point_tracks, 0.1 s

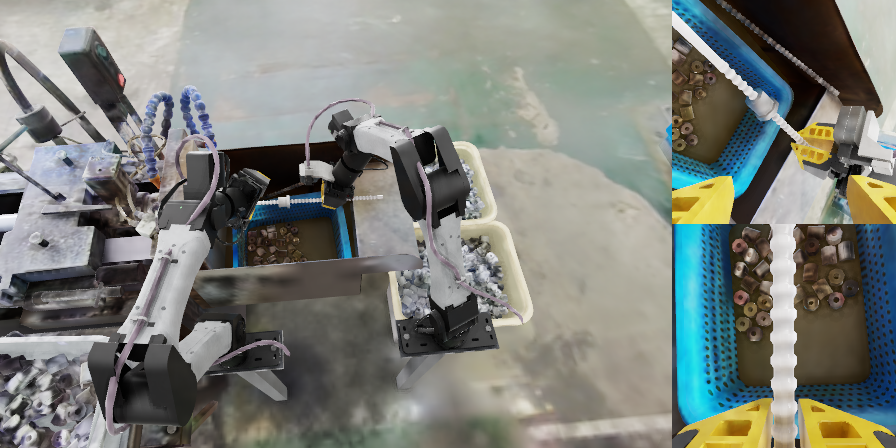R -26 -57 1004, -47 60 65, -8 -76 64, 11. L -170 -58 847, 28 -21 94, 48 -81 -32, 54. Camera 922, -2 -49 -87
0: (349.1, 167.9, 0.926)
1: (326.1, 205.6, 0.995)
2: (325.3, 196.7, 1.014)
10: (224.3, 205.6, 0.735)
11: (262.6, 181.3, 0.835)
12: (247.7, 210.9, 0.859)

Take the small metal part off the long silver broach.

0: (355.7, 164.8, 0.912)
1: (331.6, 200.6, 0.986)
2: (331.0, 194.5, 0.999)
10: (246.3, 217.7, 0.778)
11: (272.5, 185.4, 0.875)
12: (269.8, 217.9, 0.901)
